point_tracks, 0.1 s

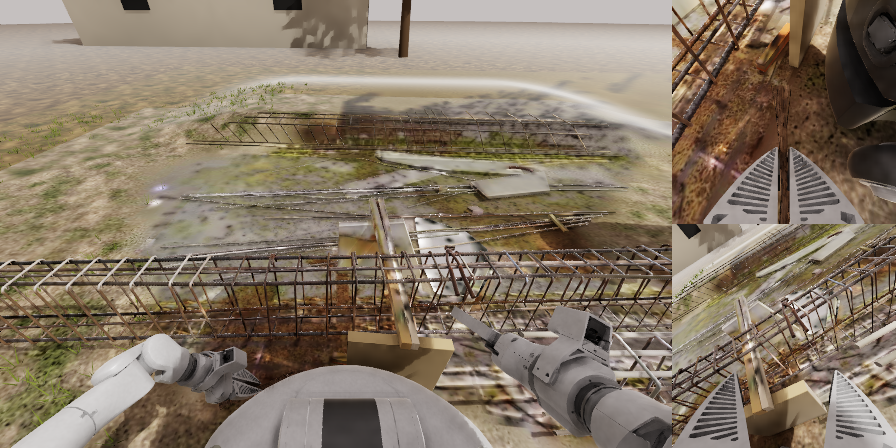R 297 209 544, 0 2 100, 87 50 -1, 119. L -231 470 780, 45 59 67, 30 61 -74, 11. Base. Camera 978, 0 -79 -62
0: (525.6, 356.1, 0.424)
1: (453.6, 311.0, 0.545)
2: (514.3, 345.7, 0.543)
10: (225.6, 378.9, 0.699)
11: (256.2, 393.4, 0.768)
12: (255.3, 381.9, 0.791)
base: (0.000, 0.000, 0.000)

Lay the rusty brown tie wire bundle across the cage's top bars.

10: (221.7, 372.7, 0.675)
11: (256.0, 382.0, 0.753)
12: (253.7, 371.9, 0.773)
